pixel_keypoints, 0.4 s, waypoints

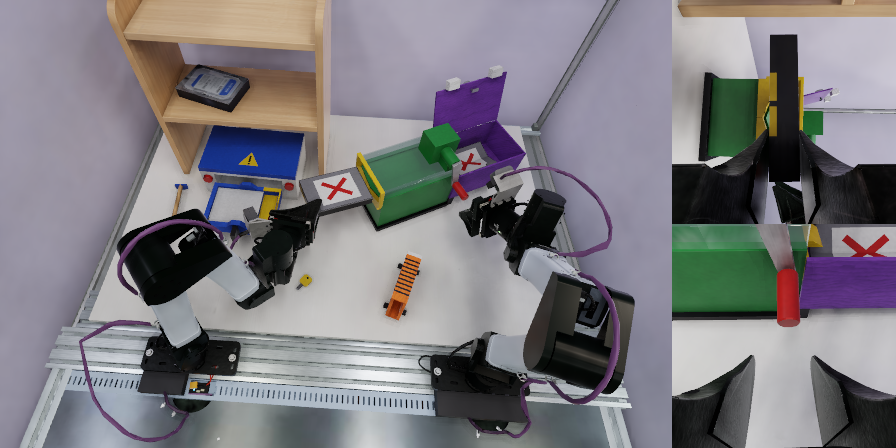R 321 -32 928, -36 -54 76, 92 -33 21, 45. L -49 -41 896, 19 -80 56, 5 -57 -82, 20. Camera 888, 2 -52 -85

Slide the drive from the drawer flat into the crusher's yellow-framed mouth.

R670521500624485500646473499 L470538499481467507481475489
